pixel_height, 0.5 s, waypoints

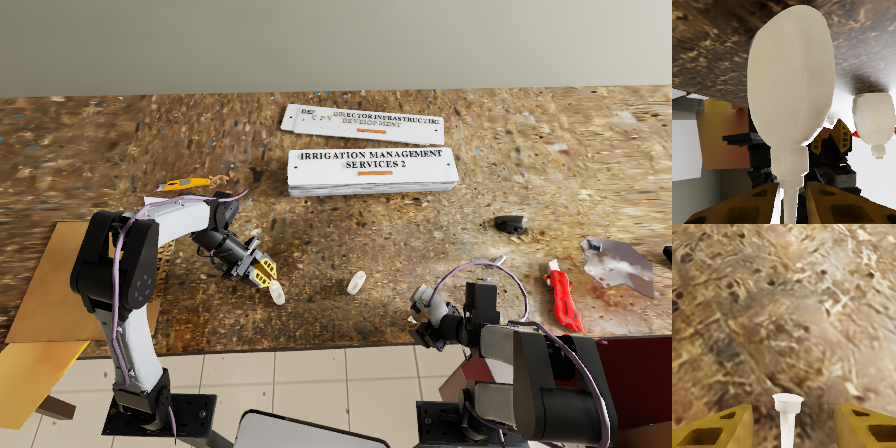R 192 901 356, -58 69 43, 59 0 80, 36. L -142 825 422, 73 61 -31, 43 -6 90, 11. Camera 914, 1 82 57, 100 -1 0

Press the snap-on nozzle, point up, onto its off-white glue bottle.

R417324007497501498472 L268278092501500500524
